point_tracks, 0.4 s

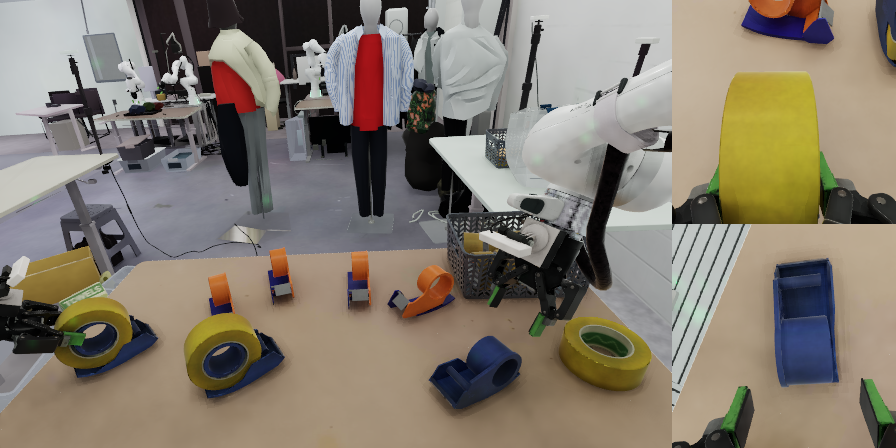R 296 159 621, -34 91 23, -44 -37 81, 75. L -501 207 721, 69 29 66, 57 33 -75, 54. Camera 569, -7 -89 -45
0: (545.9, 254.9, 0.594)
1: (537.1, 335.9, 0.583)
2: (490.1, 303.1, 0.660)
10: (-0.1, 322.9, 0.642)
11: (80.5, 340.7, 0.693)
12: (78.5, 319.9, 0.749)

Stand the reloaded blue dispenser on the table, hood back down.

0: (548.2, 260.2, 0.597)
1: (539.1, 340.6, 0.588)
2: (492.6, 307.2, 0.665)
10: (2.4, 325.6, 0.645)
11: (82.8, 346.8, 0.688)
12: (79.9, 319.1, 0.762)
